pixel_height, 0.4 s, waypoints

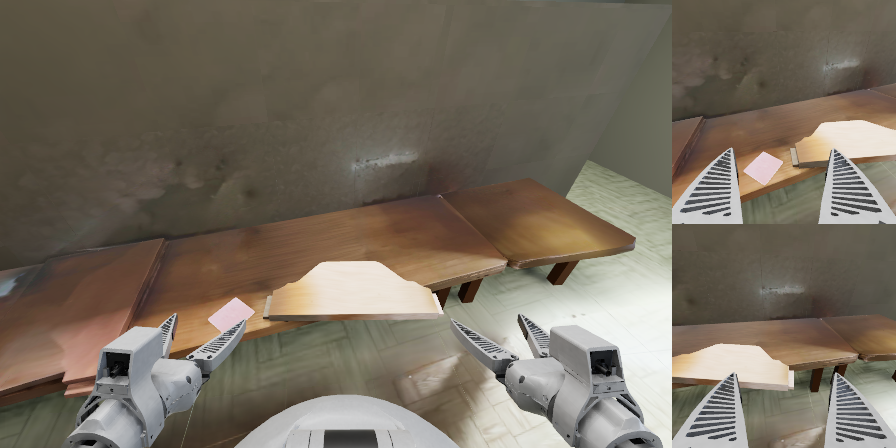R 283 447 300, -6 40 91, 100 -2 7, 119. L -239 447 301, 3 39 92, 100 4 -5, 119. Base. Camera 675, 0 59 81, 100 0 0

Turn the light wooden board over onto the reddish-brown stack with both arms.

R468312177480456487500 L232313178479544513499 B500500500
